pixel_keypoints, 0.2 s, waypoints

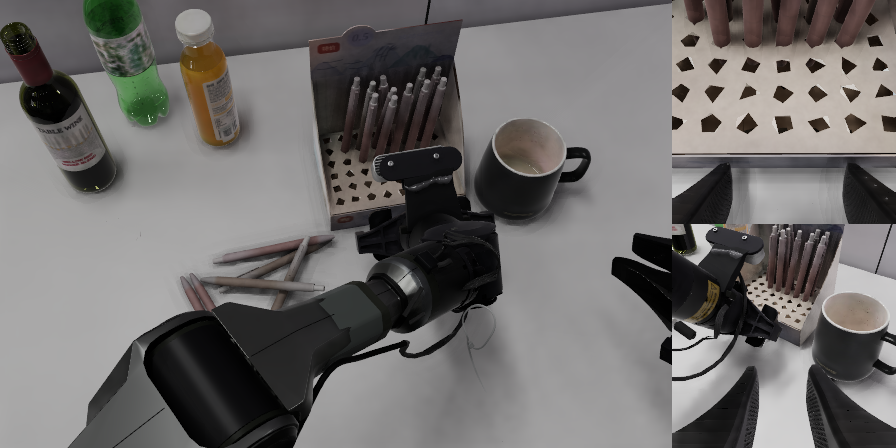R 264 31 591, -66 -39 64, 70 -61 36, 25. L 86 -6 776, -10 -18 98, 99 -15 7, 59. Camera 697, 0 -50 -87

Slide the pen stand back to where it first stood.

R901651500787574501812530499 L591502515600468514530484511
